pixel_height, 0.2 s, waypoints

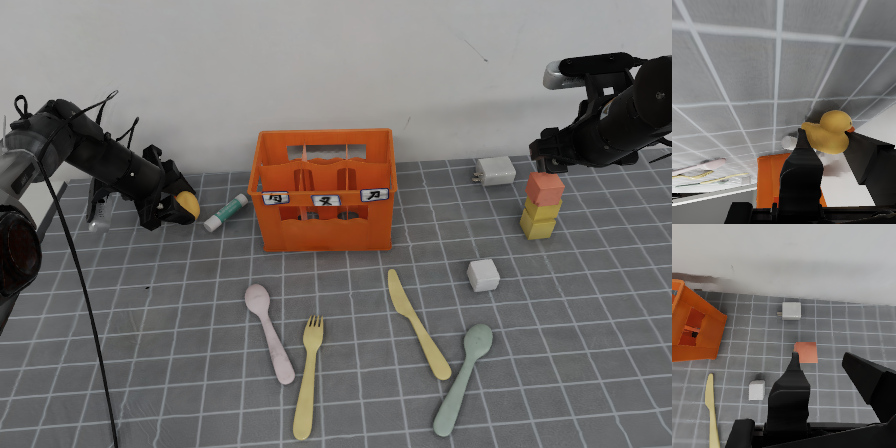R 279 419 476, -5 84 54, 100 0 9, 57. L -261 542 534, 46 85 24, -17 -18 97, 42. Camera 568, -3 74 67, 100 4 0

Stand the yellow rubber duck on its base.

R564160149499500500501 L185204029501500500494
